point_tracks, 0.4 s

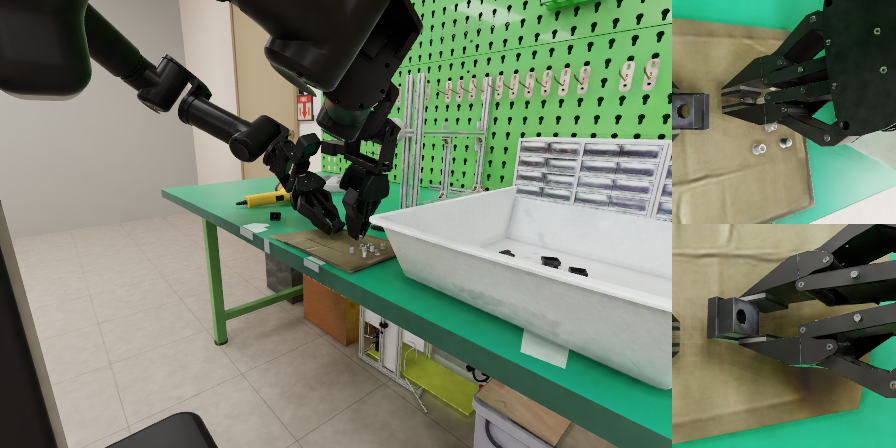R 45 17 753, -14 89 44, 76 -19 62, 8. L -9 4 800, 58 75 -33, -76 34 -56, 20. Camera 255, 0 -96 -27
0: (366.4, 179.4, 0.701)
1: (352.0, 233.0, 0.744)
2: (361.3, 230.5, 0.761)
10: (303.9, 188.6, 0.839)
11: (325.6, 228.9, 0.789)
12: (338.8, 223.0, 0.812)

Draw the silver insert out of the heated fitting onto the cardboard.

0: (368.0, 184.8, 0.698)
1: (351.2, 239.4, 0.736)
2: (365.8, 235.5, 0.762)
10: (304.2, 190.6, 0.840)
11: (323.4, 232.1, 0.785)
12: (341.4, 224.1, 0.816)
